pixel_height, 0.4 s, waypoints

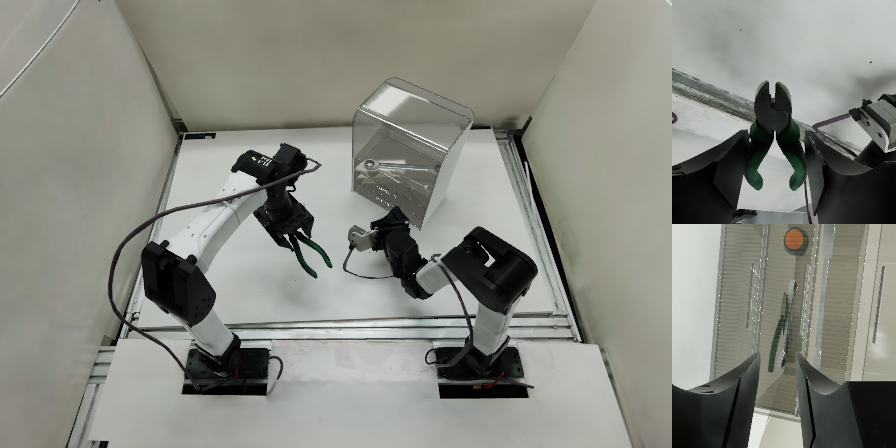R 135 859 558, -21 22 95, 6 -97 24, 29. L -114 762 431, 5 99 9, 77 -10 63, 46. Camera 956, -2 85 53, 100 3 0

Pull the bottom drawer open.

R383213065504487491505 L297238192499501501455
